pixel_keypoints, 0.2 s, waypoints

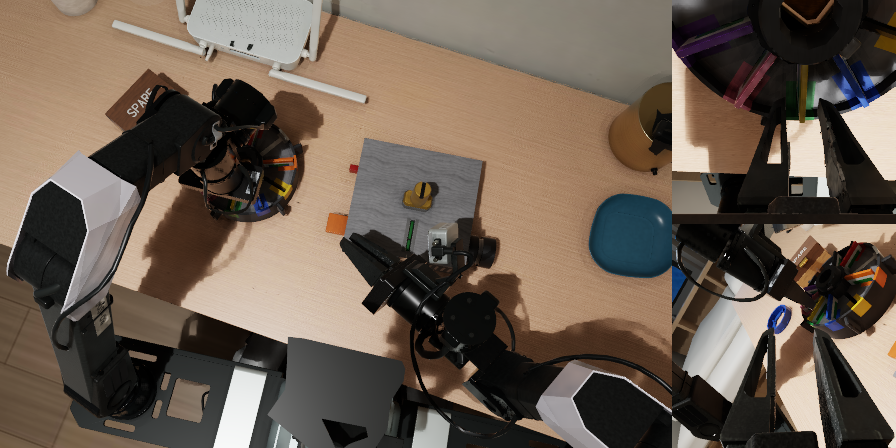R 23 26 760, -73 -64 25, 49 -23 84, 22. L -154 -48 883, 0 22 98, 97 24 -6, 20. Camera 929, 0 -22 -98

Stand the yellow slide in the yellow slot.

R589625500509538498526523503 L383417512413459510384449510
